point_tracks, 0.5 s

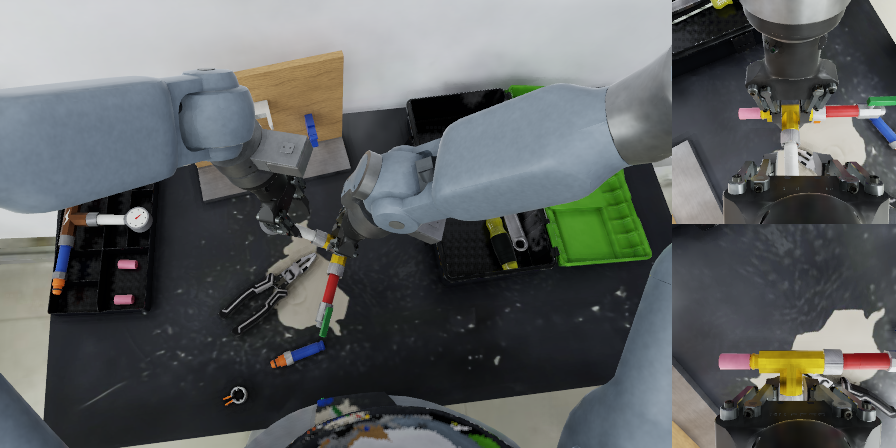R -7 32 882, -31 25 92, -26 91 -33, 24. L -54 0 820, 28 41 87, -29 90 -33, 39. Camera 940, 0 -34 -94
0: (355.4, 225.4, 0.771)
1: (335.2, 230.9, 0.889)
2: (328.4, 254.2, 0.874)
10: (273.6, 188.7, 0.716)
11: (296.5, 240.5, 0.810)
12: (307.9, 207.6, 0.830)

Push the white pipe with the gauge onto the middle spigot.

0: (357.7, 232.2, 0.770)
1: (334.4, 241.8, 0.884)
2: (335.1, 253.2, 0.879)
10: (242.5, 185.7, 0.725)
11: (286.7, 239.6, 0.802)
12: (298.8, 206.1, 0.821)
